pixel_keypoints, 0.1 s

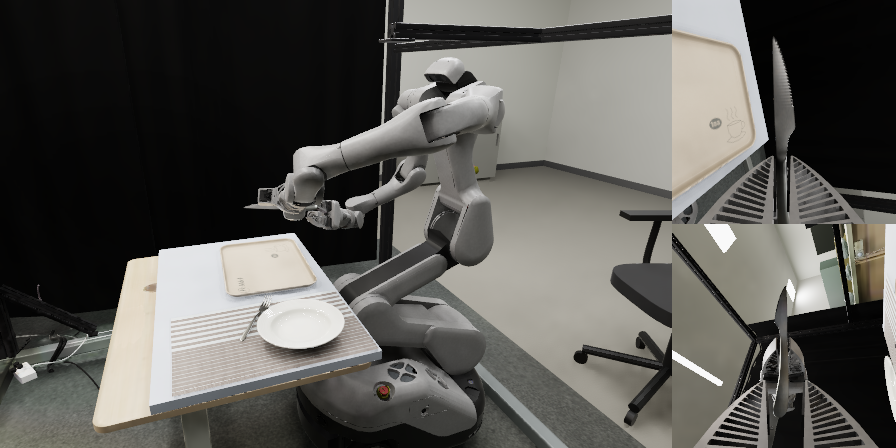R -81 -42 1372, -41 -8 -91, 0 100 -9, 35. L -149 -51 1298, -22 9 97, 3 -100 9, 12. Camera 611, 0 -94 -34

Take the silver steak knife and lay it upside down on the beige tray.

R489484487472464486472493485 L456467500452470499451480500
